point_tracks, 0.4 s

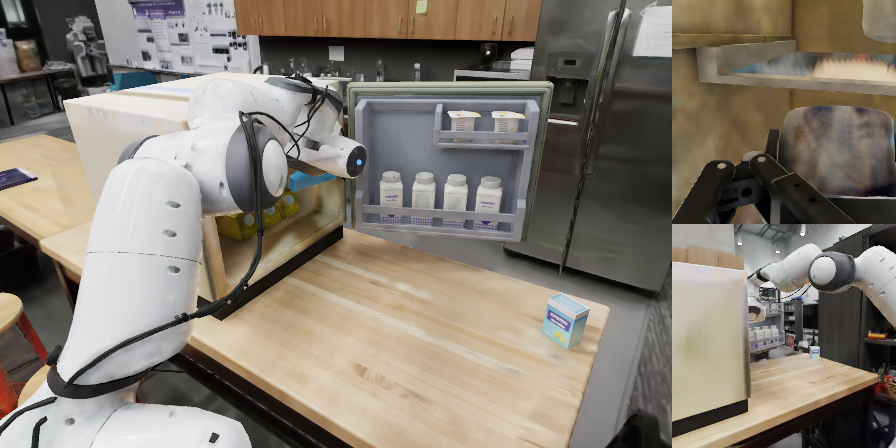R -163 -235 1167, -62 -31 72, -79 29 -55, 75. Camera 622, -4 -90 -44
0: (299.8, 143.8, 1.080)
1: (289.8, 132.7, 1.193)
2: (259.1, 139.2, 1.141)

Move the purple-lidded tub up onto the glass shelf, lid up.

0: (296.3, 142.1, 1.099)
1: (280.4, 133.4, 1.202)
2: (262.8, 137.3, 1.171)
